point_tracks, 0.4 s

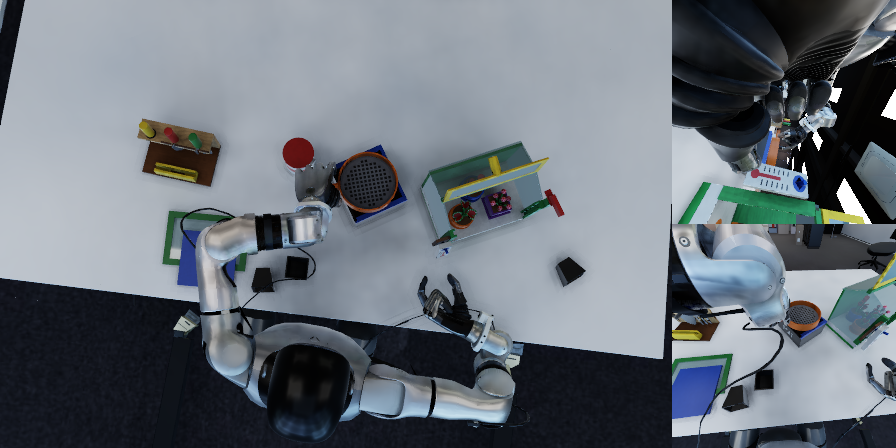R 198 108 1398, -10 -99 7, 99 -10 -1, 38, tips -14 -71 135, -14 -122 132, 0 -81 80, 14 -82 76, 29 -85 72. L -4 -72 1399, 36 8 93, -16 -98 14, 46, tips -10 63 136, -12 122 133, -1 80 80, 14 84 74, 31 84 74. Camera 1461, 0 -15 -99
0: (445.1, 341.7, 1.389)
1: (423.3, 281.0, 1.399)
2: (453.1, 278.0, 1.398)
3: (-0.014, -0.071, 0.135)
4: (-0.014, -0.122, 0.132)
5: (0.000, -0.081, 0.080)
6: (0.014, -0.082, 0.076)
7: (0.029, -0.085, 0.072)
10: (309.5, 178.2, 1.288)
11: (331.0, 170.3, 1.404)
12: (336.5, 203.2, 1.395)
13: (-0.010, 0.063, 0.136)
14: (-0.012, 0.122, 0.133)
15: (-0.001, 0.080, 0.080)
16: (0.014, 0.084, 0.074)
17: (0.031, 0.084, 0.074)

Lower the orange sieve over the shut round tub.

0: (445.0, 341.6, 1.389)
1: (422.7, 281.0, 1.398)
2: (453.8, 277.9, 1.398)
3: (-0.013, -0.072, 0.135)
10: (309.9, 179.0, 1.298)
11: (332.7, 182.3, 1.411)
12: (334.4, 192.3, 1.408)
13: (-0.005, 0.077, 0.132)
14: (-0.009, 0.107, 0.130)
